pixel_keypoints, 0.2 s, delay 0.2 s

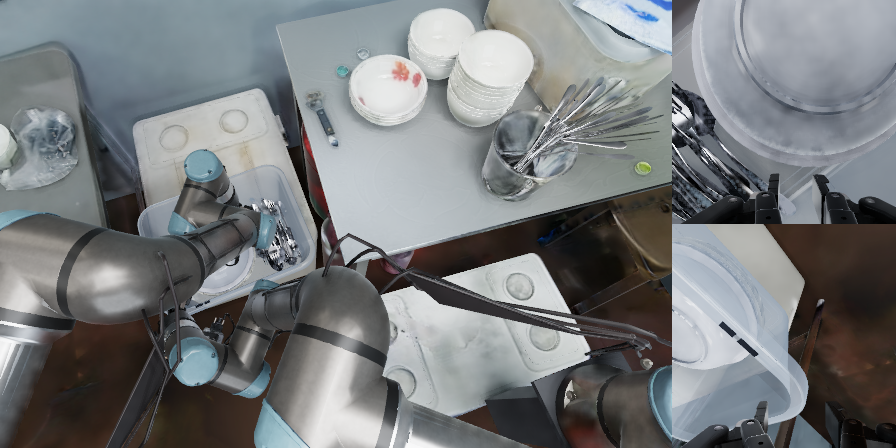R -394 208 1008, -50 -10 86, -35 93 -9, 52. L -287 -21 1210, 0 34 94, -96 -27 9, 30. Camera 756, 0 -39 -92

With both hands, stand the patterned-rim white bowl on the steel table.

R344654512340611511330650512 L389466506393487505406494506
